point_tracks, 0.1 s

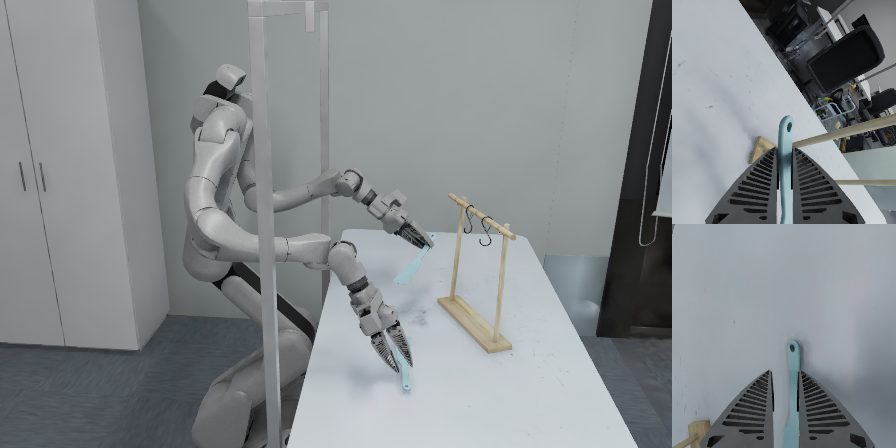R 177 371 1604, 48 86 16, -87 45 22, 33. L 306 72 2021, 77 63 5, 40 -43 -81, 17. Base. Camera 955, 0 -94 -34
0: (381.5, 326.4, 1.585)
1: (411.7, 360.2, 1.598)
2: (394.0, 368.1, 1.609)
10: (399.9, 222.8, 2.015)
11: (430.5, 243.3, 2.006)
12: (424.6, 247.7, 2.036)
base: (0.000, 0.000, 0.000)

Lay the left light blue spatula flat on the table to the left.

0: (381.5, 326.4, 1.585)
1: (412.0, 360.1, 1.598)
2: (393.9, 368.2, 1.609)
10: (399.2, 223.5, 2.026)
11: (428.2, 244.9, 2.025)
12: (425.0, 247.3, 2.041)
base: (0.000, 0.000, -0.001)
